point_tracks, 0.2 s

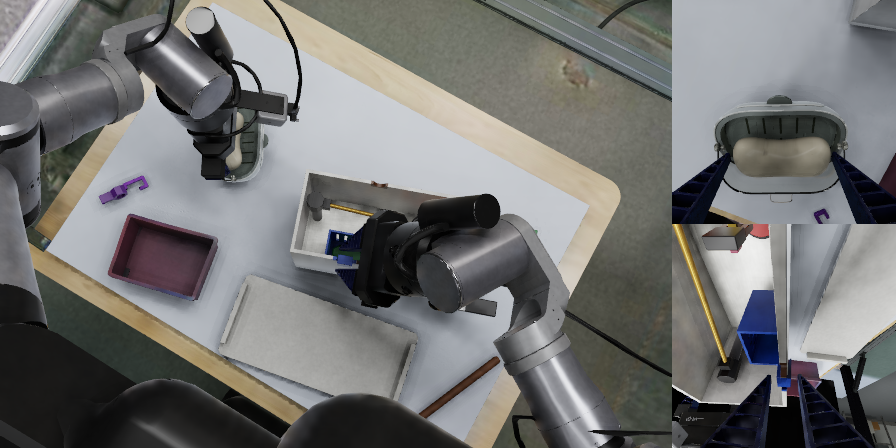R 11 50 987, -43 5 90, -17 98 -13, 28. L -166 -133 1115, 12 20 97, -3 98 -20, 103. Camera 1125, 0 -20 -98
0: (387.4, 260.2, 0.879)
1: (347.2, 243.1, 0.990)
2: (341.2, 277.7, 0.984)
10: (205.9, 111.0, 0.998)
11: (226.8, 176.4, 1.103)
12: (231.2, 100.6, 1.127)

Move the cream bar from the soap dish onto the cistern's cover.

0: (387.4, 261.0, 0.883)
1: (347.6, 246.9, 0.994)
2: (342.4, 275.3, 0.989)
10: (205.2, 112.8, 1.001)
11: (226.6, 175.0, 1.106)
12: (230.1, 105.0, 1.129)
